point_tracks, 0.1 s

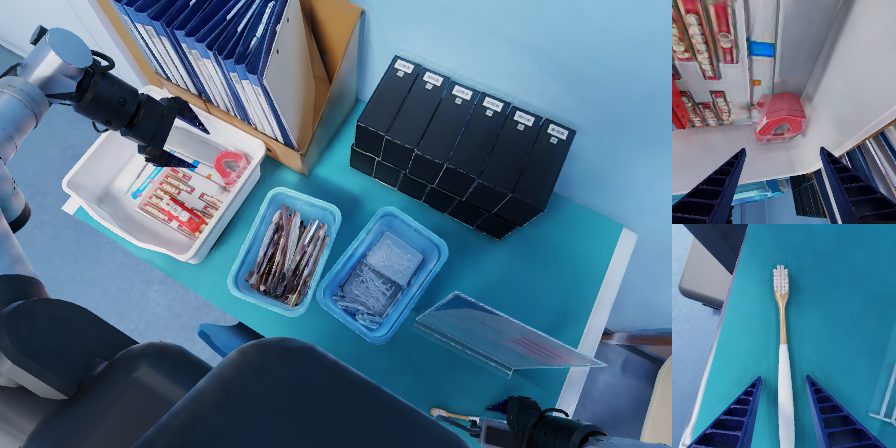R 291 378 773, -35 24 91, 18 -93 31, 46. L -288 -158 854, 54 30 79, 30 -94 15, 76. Camera 867, 0 -32 -95
0: (540.1, 438.6, 0.665)
1: (488.0, 442.5, 0.763)
2: (490.2, 404.8, 0.783)
10: (146.5, 120.2, 0.760)
11: (206.5, 128.0, 0.861)
12: (190.4, 169.7, 0.847)

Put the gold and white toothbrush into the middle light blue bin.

0: (540.0, 438.7, 0.664)
1: (488.1, 441.0, 0.764)
2: (490.1, 406.3, 0.783)
10: (146.6, 120.0, 0.759)
11: (206.7, 127.7, 0.860)
12: (190.5, 169.7, 0.847)
